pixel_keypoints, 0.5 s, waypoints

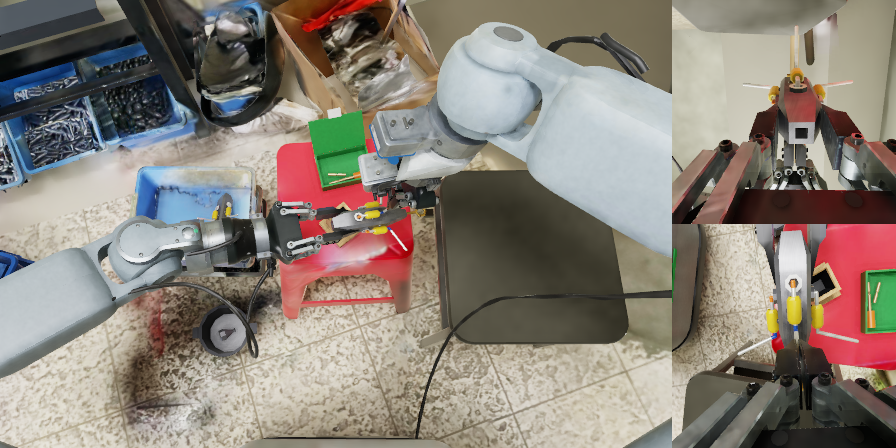R 81 -26 730, -21 36 91, -22 -92 31, 3. L 21 -2 756, 96 -14 26, -22 -93 31, 29. Camera 1285, -1 -31 -95

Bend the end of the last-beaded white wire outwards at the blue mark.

R580419494557491493551457499 L436515500512489494515507506
